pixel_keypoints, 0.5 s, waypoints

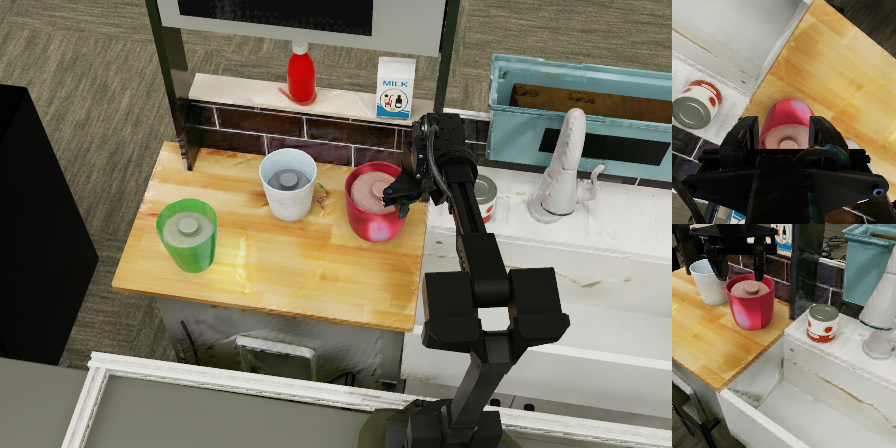R 97 -28 997, -7 42 90, -91 34 -23, 40. Camera 1091, 0 -58 -82

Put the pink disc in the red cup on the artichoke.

done
